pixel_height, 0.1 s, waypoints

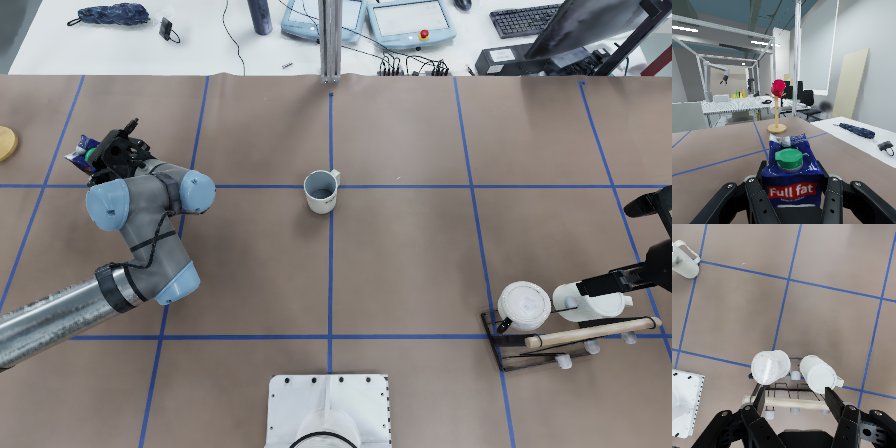R 453 529 92, 0 100 0, 98 0 22, 87. L -533 625 388, -88 26 39, 41 -1 91, 73. Camera 795, 1 94 35, 100 -1 0

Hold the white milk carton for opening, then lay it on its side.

R598281280501516501501 L097157179500500500499
